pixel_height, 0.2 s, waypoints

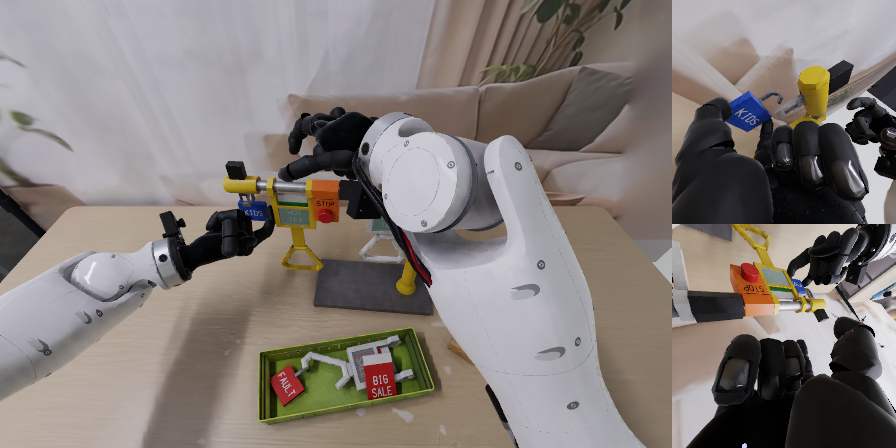R -58 261 373, -86 50 8, -9 0 -100, 44, tips -23 -122 204, -2 -180 209, -4 -123 119, -5 -129 104, 21 -117 96. L -168 404 440, 14 16 98, 97 -22 -10, 52, tips -31 124 206, -6 184 200, -4 127 108, 4 136 94, 15 128 80. Camera 622, -1 72 70, 100 1 0

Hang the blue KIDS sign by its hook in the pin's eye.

R297166361500500500502t500500500i501501500l500500500 L252207220500500500455t500500500i500500500
